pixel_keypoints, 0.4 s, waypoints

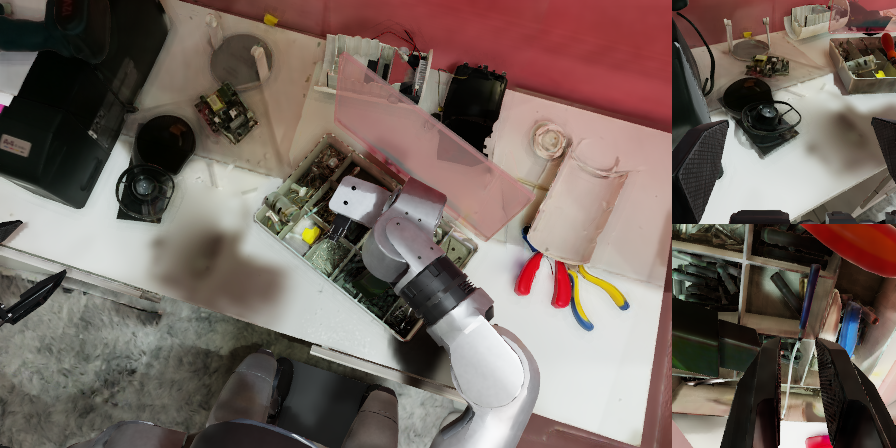R 76 18 701, -2 17 99, 48 -87 15, 18. L -352 31 608, 67 -60 44, 72 67 -19, 82. Camera 760, 0 -25 -97

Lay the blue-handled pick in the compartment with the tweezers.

R568491499546531500564493500 L118644500
